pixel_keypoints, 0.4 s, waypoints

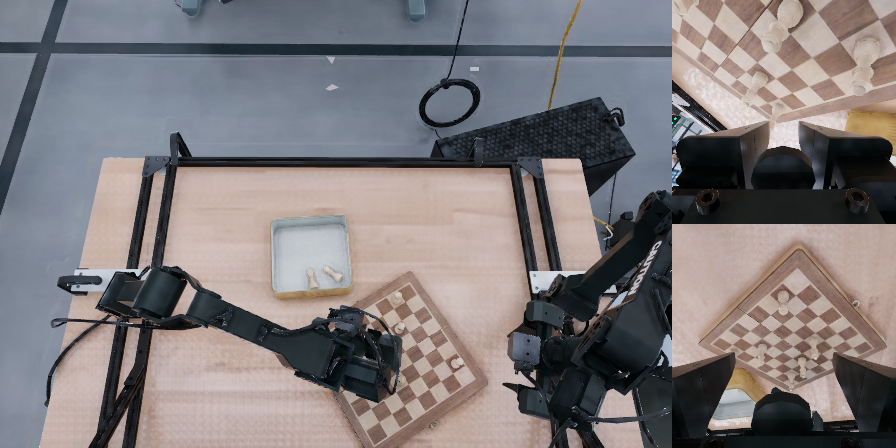R 307 238 841, -36 28 89, -22 90 -37, 79. L 67 213 962, 47 -17 87, -88 -13 45, 24. Camera 1069, 0 -39 -92

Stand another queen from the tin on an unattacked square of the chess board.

R729700500677659501672750499 L488613533501610534522602538
